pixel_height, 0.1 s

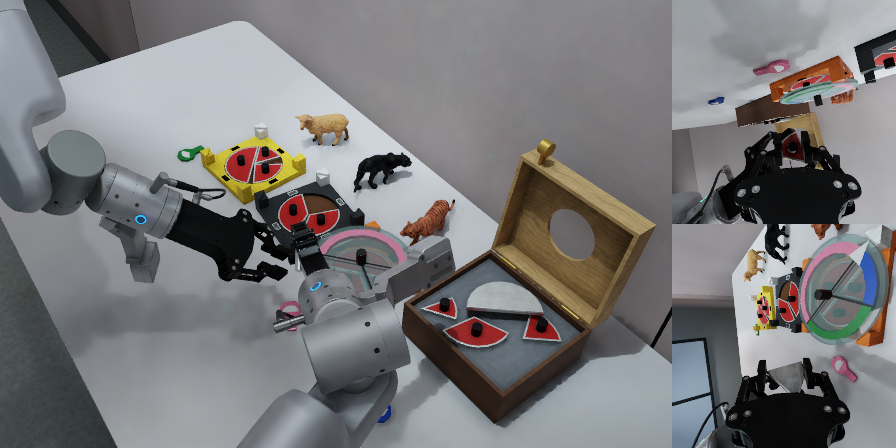R -36 602 560, -19 47 86, 27 87 -41, 44. L -75 617 561, 82 57 1, 7 -13 99, 22. Camera 717, 0 70 71, 100 0 0

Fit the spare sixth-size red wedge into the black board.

R307253115500500500456 L280260102500500500500
